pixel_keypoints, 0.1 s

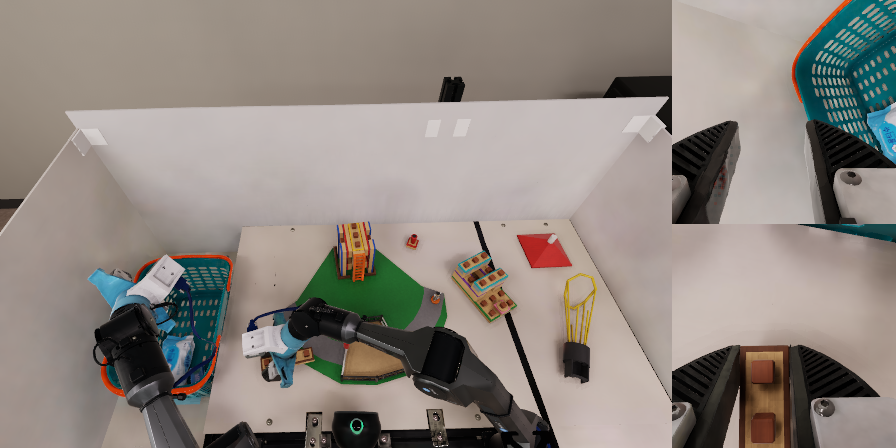R -166 335 834, -48 63 61, -22 -76 61, 31. L -403 129 702, -46 -11 88, 61 68 40, 43. Camera 905, -1 -63 -78

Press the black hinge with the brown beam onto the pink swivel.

R452673484433711498431698475 L299623500316610502288580499
